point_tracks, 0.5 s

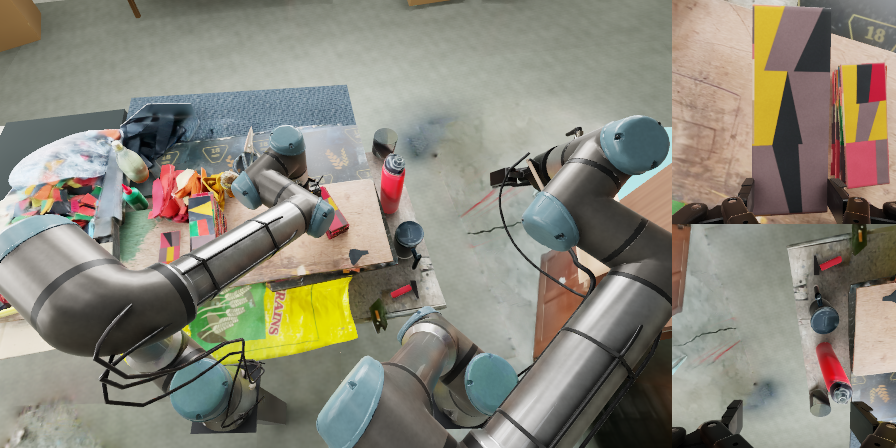R 383 -87 769, -1 5 100, -100 0 -1, 88. L -107 -28 1045, 0 50 87, 90 -38 22, 62. Camera 1046, 0 -50 -86
0: (548.7, 172.7, 0.649)
1: (539.9, 183.5, 0.770)
2: (489.9, 183.3, 0.769)
10: (295.0, 190.2, 0.941)
11: (312.1, 209.0, 1.054)
12: (285.9, 219.5, 1.036)

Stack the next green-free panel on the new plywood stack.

0: (548.7, 172.7, 0.649)
1: (539.9, 183.5, 0.770)
2: (489.9, 183.2, 0.769)
10: (210.3, 194.4, 0.858)
11: (232.8, 217.6, 0.966)
12: (214.3, 222.7, 0.958)
